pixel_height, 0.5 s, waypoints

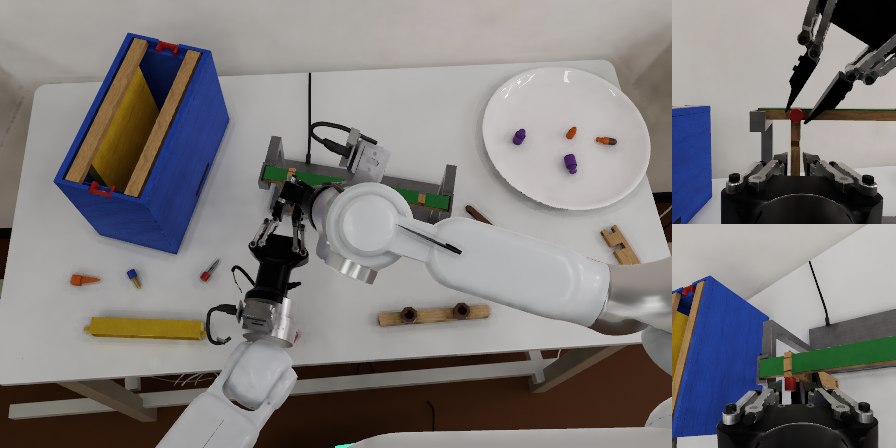R -69 863 436, -37 76 53, 84 51 -15, 22. L -69 919 460, 18 0 98, 98 -1 -18, 19. Camera 1081, 0 91 40, 100 0 0

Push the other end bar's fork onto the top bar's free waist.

R296194238500500500506 L293194163500500500502
